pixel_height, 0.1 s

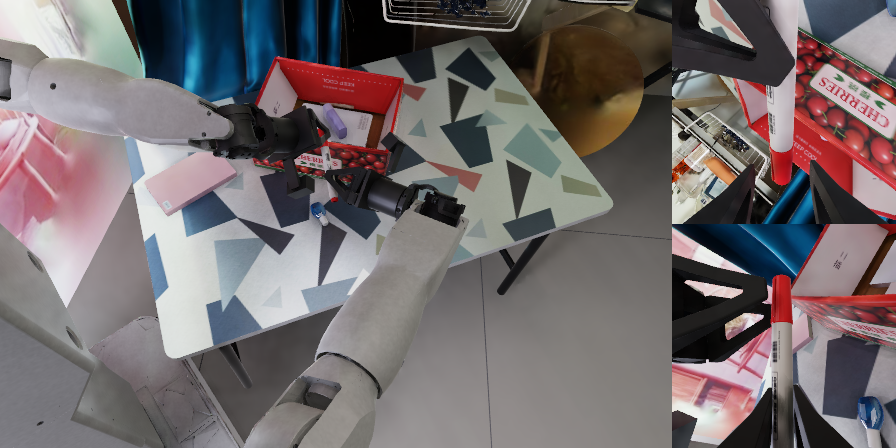R -3 718 536, -82 18 54, 44 80 41, 14. L -32 681 594, 55 65 52, -79 61 7, 38. Camera 869, 0 86 52, 100 0 0

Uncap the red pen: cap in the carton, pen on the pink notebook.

R334176151500500500486 L320137182499500500499
